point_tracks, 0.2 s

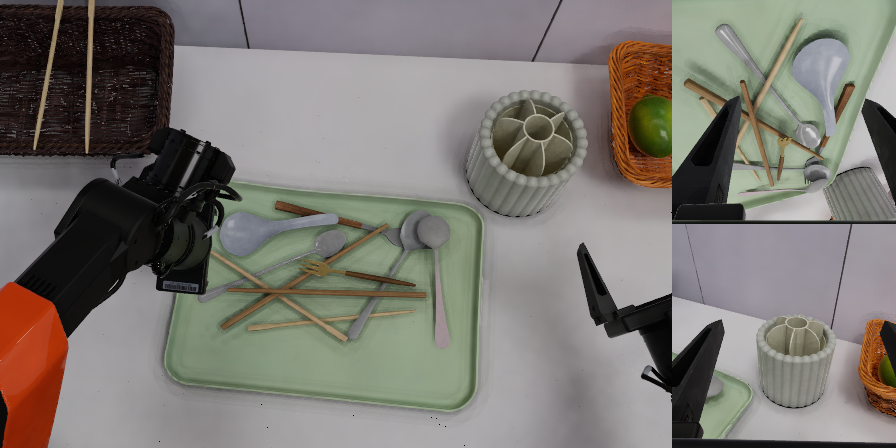R 287 13 729, -33 -91 25, 94 -32 9, 97. L -150 26 866, 11 9 99, 9 -99 8, 75. Camera 925, 0 -33 -94
0: (687.8, 355.7, 0.699)
1: (577.3, 257.0, 0.723)
2: (686.5, 218.4, 0.734)
10: (172.1, 239.2, 0.747)
11: (210.3, 205.9, 0.870)
12: (201.4, 288.2, 0.862)

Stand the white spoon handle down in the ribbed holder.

0: (687.5, 355.1, 0.698)
1: (576.7, 256.6, 0.721)
2: (686.0, 217.4, 0.732)
10: (204.6, 207.9, 0.778)
11: (224.8, 195.9, 0.906)
12: (227.1, 272.7, 0.884)
